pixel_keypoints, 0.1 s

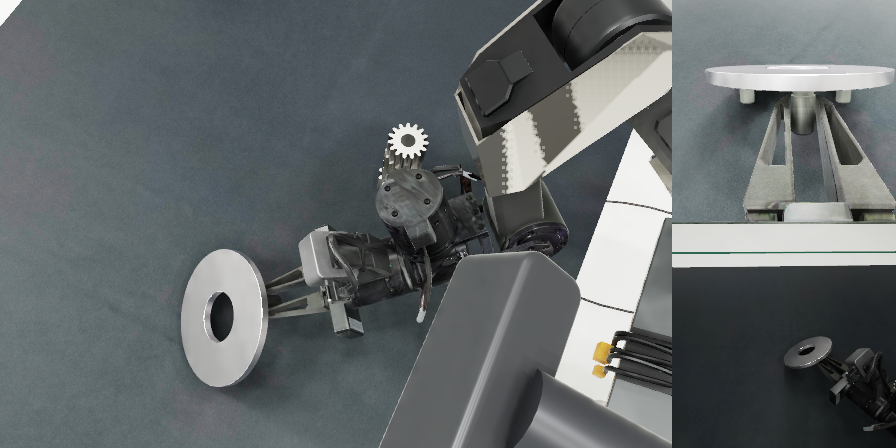R -64 76 595, -92 29 25, -19 -92 35, 14. Camera 659, 0 -36 -93

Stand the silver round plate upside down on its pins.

R559571532455642549450601546
